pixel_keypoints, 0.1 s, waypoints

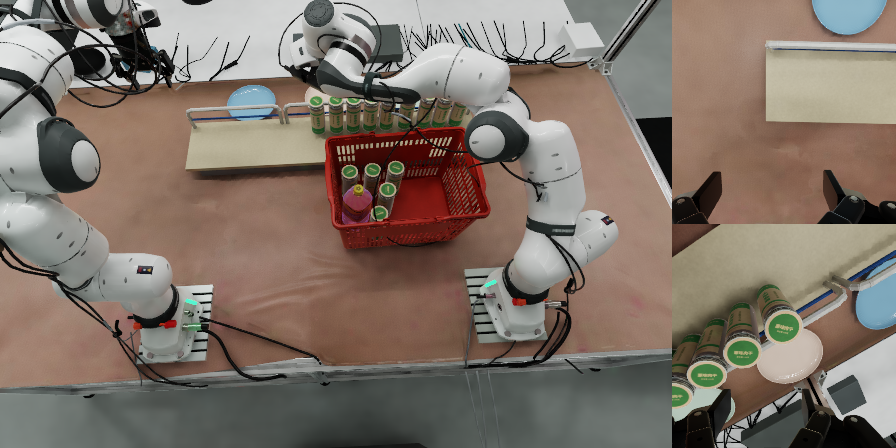R -29 -466 1175, 2 2 100, -87 -48 3, 66. L -518 -390 1055, 3 52 85, 100 -8 2, 89. Camera 1165, -2 -44 -90

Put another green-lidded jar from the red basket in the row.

R502245467512290468494266471 L300239500340295500300299500
